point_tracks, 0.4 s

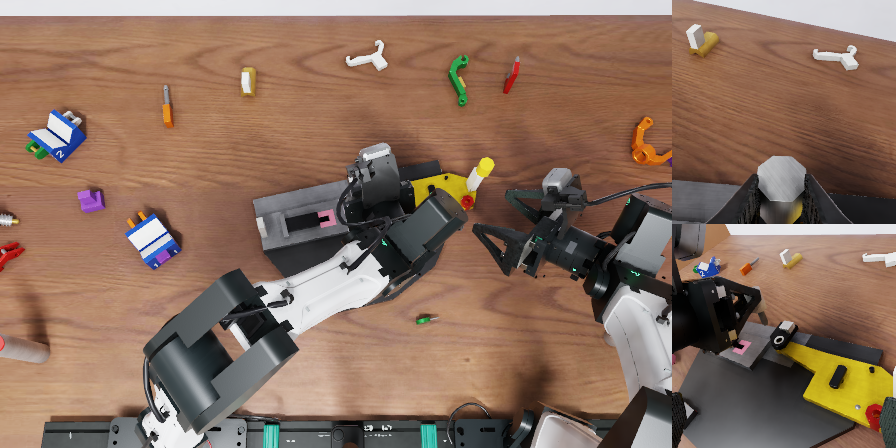R 229 -15 794, -77 -44 47, 64 -51 57, 94. L 44 -77 858, -23 -68 69, 96 -28 4, 22. Camera 908, 0 -32 -95
0: (579.3, 253.3, 0.738)
1: (477.4, 234.6, 0.761)
2: (515.8, 194.5, 0.827)
10: (388.0, 227.7, 0.775)
11: (377.8, 170.1, 0.859)
12: (351.8, 177.6, 0.858)

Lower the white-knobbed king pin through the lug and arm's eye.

0: (578.2, 253.9, 0.741)
1: (476.6, 236.6, 0.761)
2: (513.4, 196.0, 0.829)
10: (391.8, 240.2, 0.791)
11: (375.4, 176.2, 0.861)
12: (362.9, 179.1, 0.859)
